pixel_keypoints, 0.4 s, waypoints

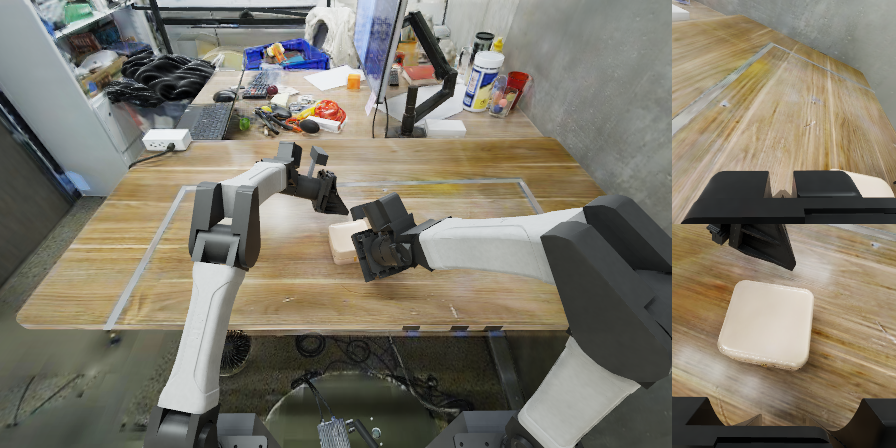R 91 107 709, -20 13 97, 94 -27 23, 46. L 22 -31 841, 93 18 32, 22 42 -88, 0. Camera 620, -2 -69 -72

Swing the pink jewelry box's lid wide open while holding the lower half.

R551565502522572505546563500 L465468498509483498507478498
